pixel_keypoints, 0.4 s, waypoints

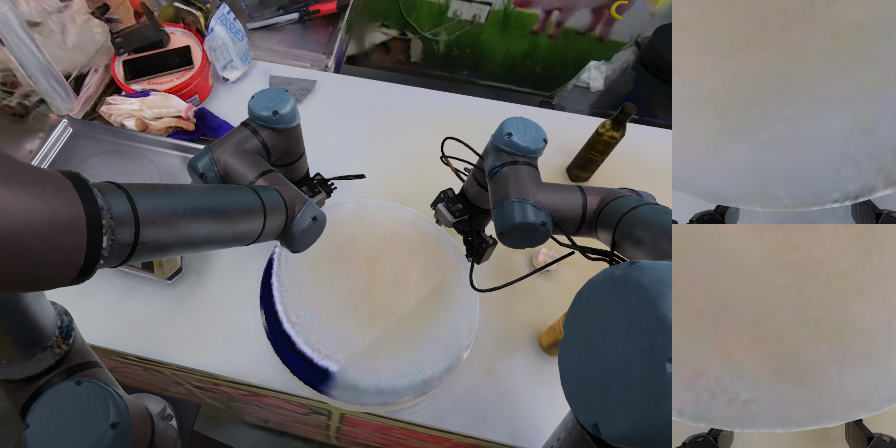R 232 43 937, -15 56 81, -50 -75 43, 87. L -74 4 948, 7 59 80, -79 52 -31, 87. Camera 851, 2 -50 -86

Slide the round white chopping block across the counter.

R632494485627578485593513488 L453475474439553474485510477
